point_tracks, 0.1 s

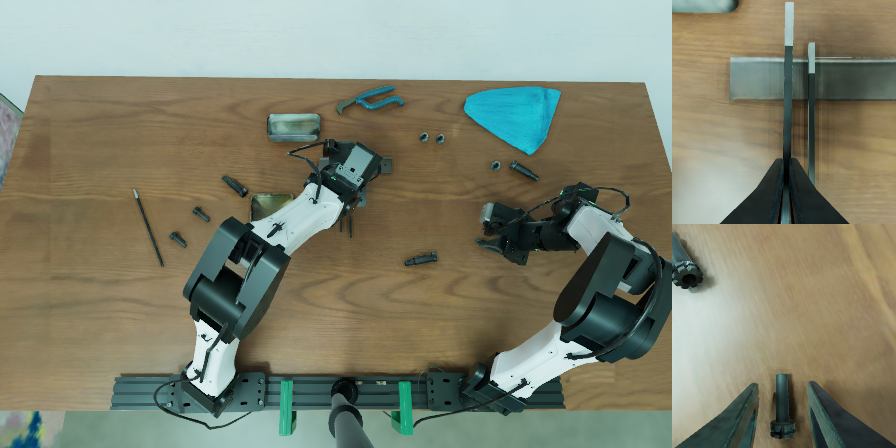R 332 31 925, -53 5 85, 36 -89 28, 30. L 10 -85 933, 0 -21 98, 100 -2 0, 4. Camera 909, 2 -34 -94
0: (537.6, 236.5, 0.823)
1: (483.6, 248.4, 0.918)
2: (489.6, 228.0, 0.932)
10: (341.5, 193.4, 0.816)
11: (346.0, 185.7, 0.933)
12: (335.1, 185.9, 0.933)

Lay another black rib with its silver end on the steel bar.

0: (534.4, 237.3, 0.839)
1: (481.1, 250.2, 0.931)
2: (486.9, 229.9, 0.947)
10: (341.7, 197.3, 0.839)
11: (343.9, 191.8, 0.958)
12: (335.1, 191.9, 0.957)
